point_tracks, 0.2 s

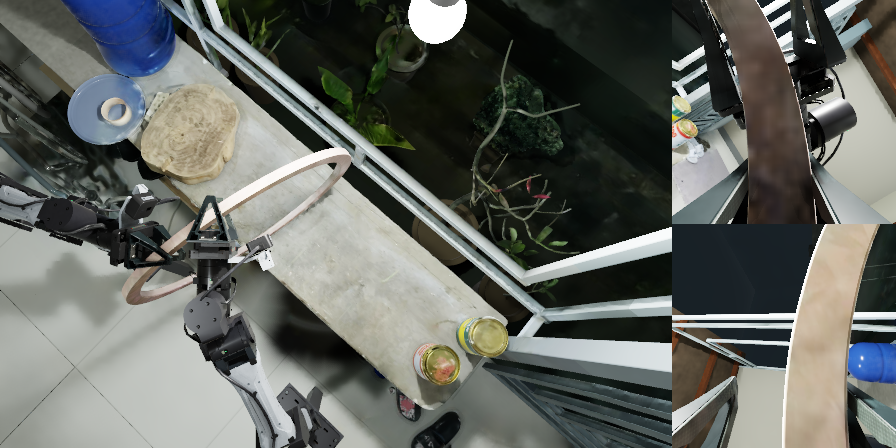R -206 -33 775, 3 -100 -2, -7 -2 100, 71. L -292 56 804, 92 27 -27, -33 19 -93, 33. Camera 1352, 0 -22 -97
0: (214.2, 274.8, 0.777)
1: (210.0, 204.3, 0.729)
2: (220.6, 205.5, 0.820)
10: (118.7, 236.9, 0.837)
11: (161.9, 259.6, 0.780)
12: (181.7, 252.1, 0.829)

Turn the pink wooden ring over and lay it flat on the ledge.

0: (213.7, 272.7, 0.781)
1: (209.4, 201.6, 0.730)
2: (221.8, 204.7, 0.834)
10: (117.1, 236.1, 0.835)
11: (166.3, 255.8, 0.792)
12: (174.1, 253.0, 0.811)
